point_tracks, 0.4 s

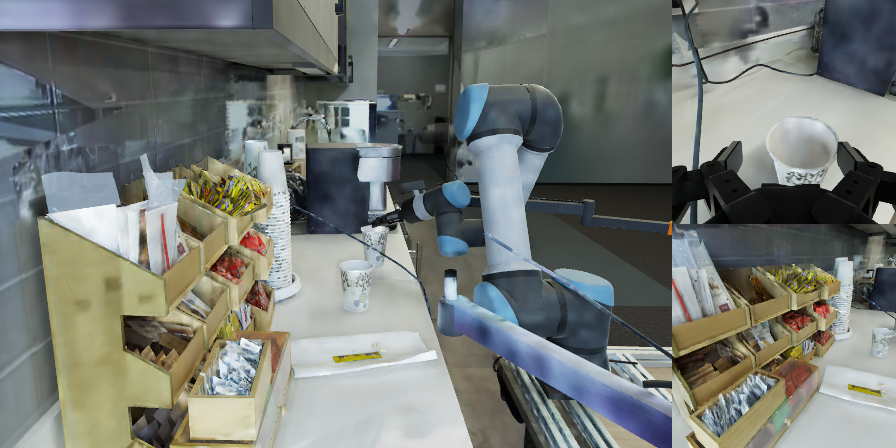R 144 -7 1719, -63 25 74, 72 -16 67, 85. Camera 542, 0 -97 -23
0: (412.6, 211.0, 1.630)
1: (371.9, 224.6, 1.683)
2: (395.0, 219.0, 1.754)

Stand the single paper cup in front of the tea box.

0: (412.4, 210.8, 1.651)
1: (372.5, 224.1, 1.706)
2: (395.9, 219.0, 1.775)
